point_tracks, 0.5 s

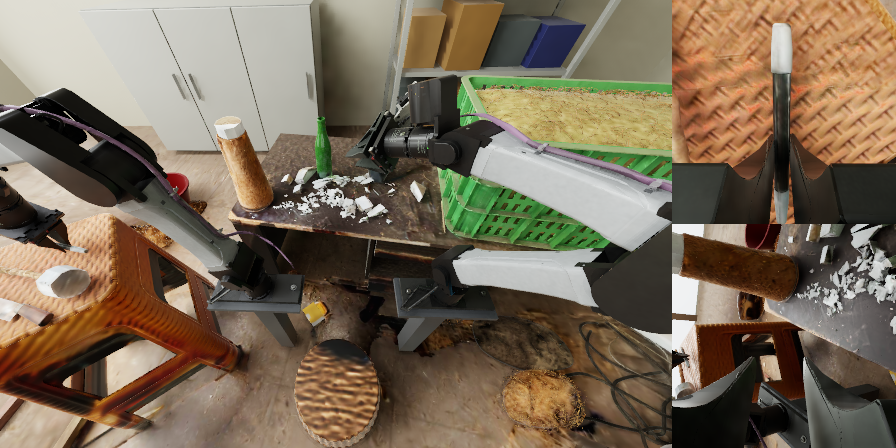R 48 -158 543, -61 -25 75, 65 38 65, 36. L -622 48 520, -38 53 76, 22 -74 63, 11. Camera 562, -2 -65 -76
0: (397.6, 158.8, 0.453)
1: (349.1, 149.7, 0.525)
2: (363.2, 163.2, 0.561)
10: (26.0, 215.8, 0.429)
11: (66.3, 240.2, 0.530)
12: (53.1, 251.1, 0.511)

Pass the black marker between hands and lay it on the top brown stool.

0: (397.6, 158.9, 0.453)
1: (349.0, 149.8, 0.525)
2: (363.3, 163.3, 0.562)
10: (25.8, 219.0, 0.429)
11: (63.7, 245.2, 0.525)
12: (55.1, 252.4, 0.513)
